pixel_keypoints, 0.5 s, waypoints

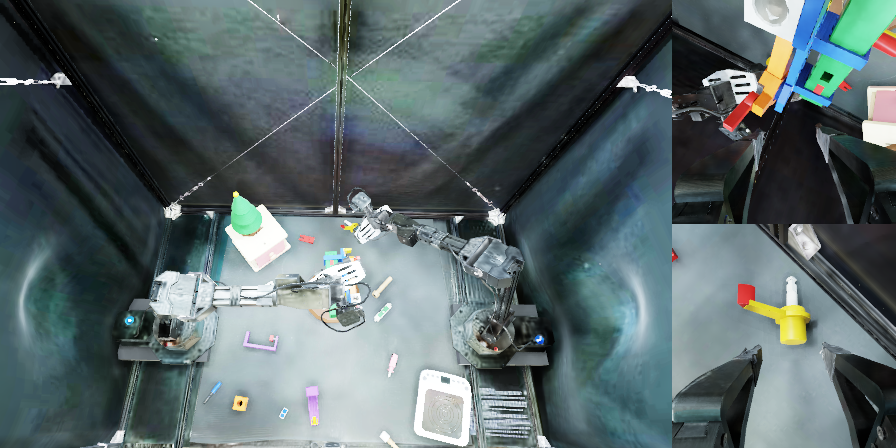R 85 10 1308, -39 5 92, 71 -62 33, 45. L 9 115 1019, 17 -14 98, -88 43 21, 39. Camera 1256, 2 -44 -90

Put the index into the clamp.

R543504507521514508532500505 L495582500493572501514556499
